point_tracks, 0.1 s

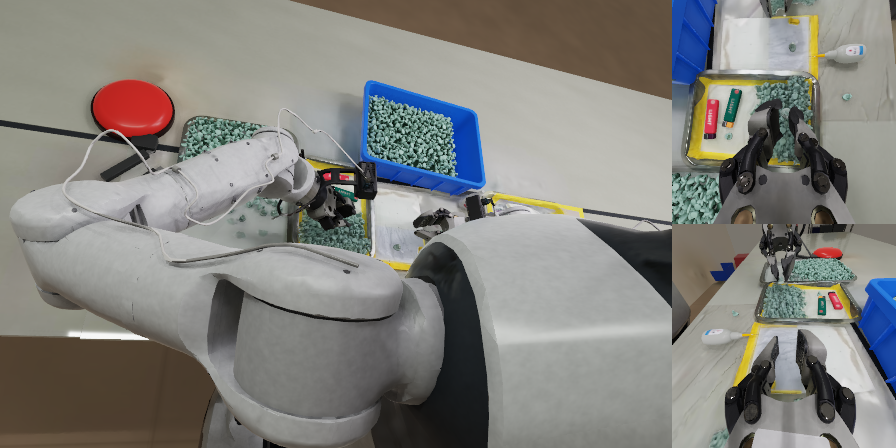R 186 7 925, -99 -4 -14, -3 -90 44, 23. L 18 -9 859, 52 37 77, 2 89 -45, 9. Camera 802, 29 -44 -85
0: (467.6, 229.0, 0.942)
1: (418.8, 235.6, 0.916)
2: (416.6, 218.5, 0.935)
10: (312.5, 195.5, 0.766)
11: (344.6, 225.9, 0.852)
12: (344.1, 213.7, 0.865)

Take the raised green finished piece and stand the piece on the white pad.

0: (467.5, 229.1, 0.942)
1: (418.8, 235.6, 0.916)
2: (416.6, 218.6, 0.935)
10: (335.7, 198.3, 0.786)
11: (367.4, 226.3, 0.870)
12: (366.7, 215.9, 0.881)
